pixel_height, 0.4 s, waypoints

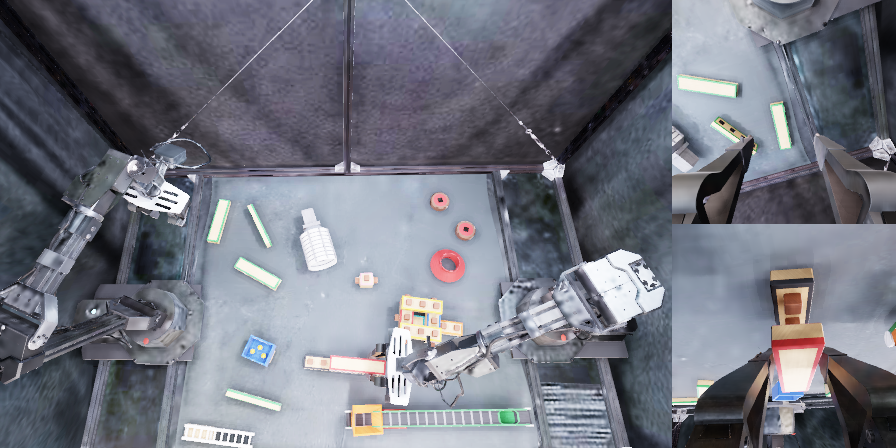R 64 997 77, -50 87 5, -10 0 -100, 31. L -383 820 373, -1 100 0, -94 -1 34, 55. Camera 1056, -2 92 40, 100 2 0

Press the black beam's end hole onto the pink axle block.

R372365077500501500469 L168218236500500500501
